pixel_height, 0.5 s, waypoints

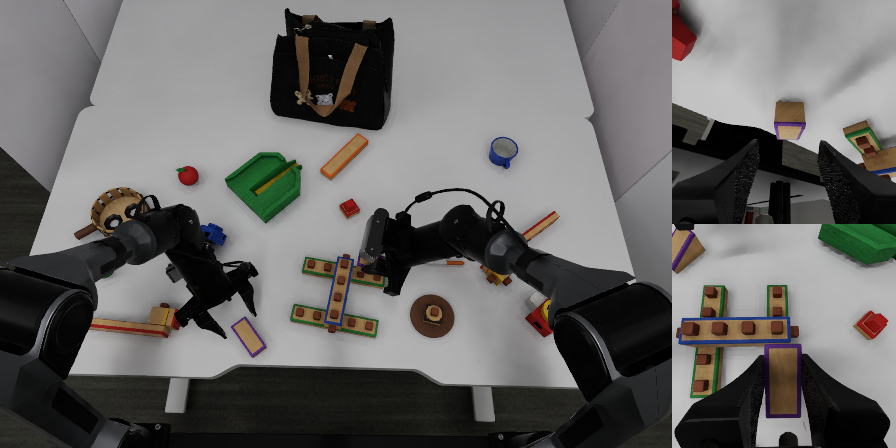R 64 765 309, -56 82 13, 21 -1 98, 31. L -170 786 207, 31 86 -40, 79 1 62, 54. Camera 848, 0 90 45, 100 0 0

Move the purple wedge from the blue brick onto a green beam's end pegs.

R371266075497498498469 L236320062500500500501
